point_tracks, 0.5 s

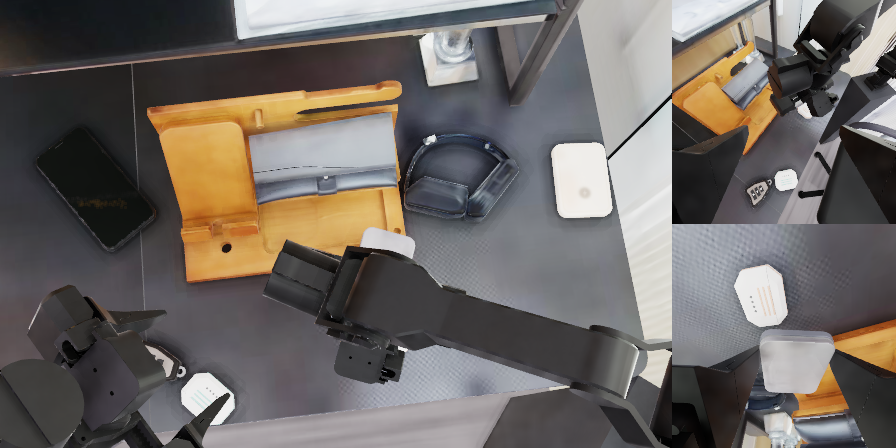R 47 74 904, 6 -2 100, -96 -26 5, 59. L -126 115 662, 59 -29 75, 63 74 -21, 85. Camera 961, 0 -25 -97
0: (376.6, 301.1, 0.784)
1: (411.1, 297.9, 0.902)
2: (344.2, 279.2, 0.906)
10: (62.6, 431.2, 0.572)
11: (223.1, 411.0, 0.650)
12: (148.3, 312.6, 0.673)

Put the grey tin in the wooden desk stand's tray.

0: (355.3, 272.0, 0.814)
1: (381.2, 253.2, 0.934)
2: (319.1, 259.0, 0.933)
10: (62.3, 431.4, 0.572)
11: (222.9, 411.1, 0.650)
12: (148.1, 312.7, 0.673)
